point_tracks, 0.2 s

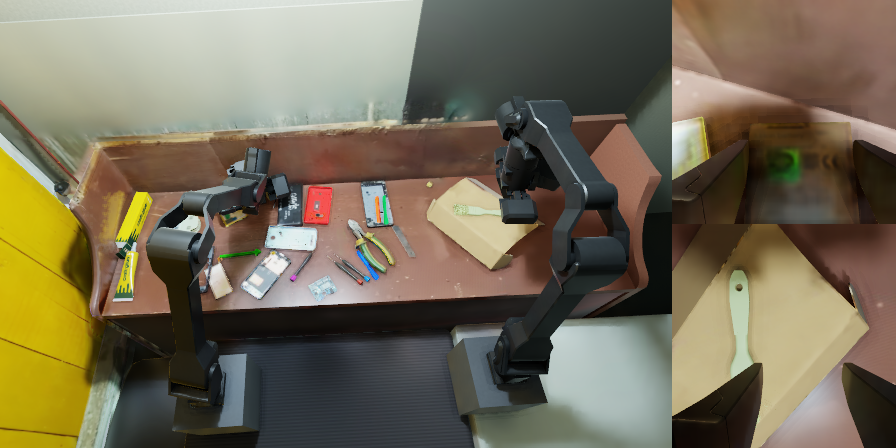R 378 -44 836, 19 55 81, -13 83 -54, 41. L -226 -81 1041, -21 -7 98, 94 -30 18, 48. Camera 854, -2 -52 -85
0: (518.6, 167.4, 0.738)
1: (506.1, 193.3, 0.852)
2: (509.2, 215.5, 0.820)
10: (253.2, 194.3, 0.924)
11: (265.5, 190.8, 1.047)
12: (241.3, 198.0, 1.035)

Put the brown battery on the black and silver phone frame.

0: (518.7, 167.5, 0.738)
1: (506.2, 193.4, 0.852)
2: (509.2, 215.4, 0.820)
10: (253.2, 194.4, 0.924)
11: (257.9, 193.1, 1.043)
12: (249.0, 195.7, 1.038)
